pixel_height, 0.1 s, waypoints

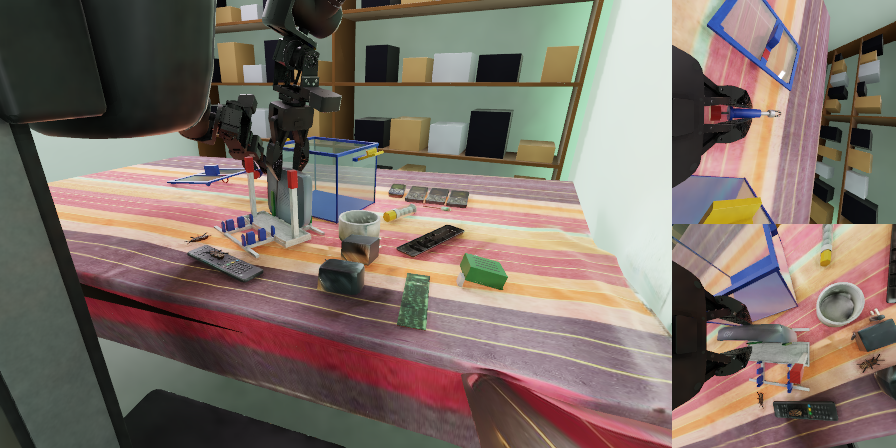R -115 200 795, -14 98 15, -75 -1 -66, 41. L -236 260 1077, 10 67 73, 99 0 -14, 18. Camera 321, 0 38 93, 100 0 0

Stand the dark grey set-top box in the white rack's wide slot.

R288167141500500499501 L261172061500501499482
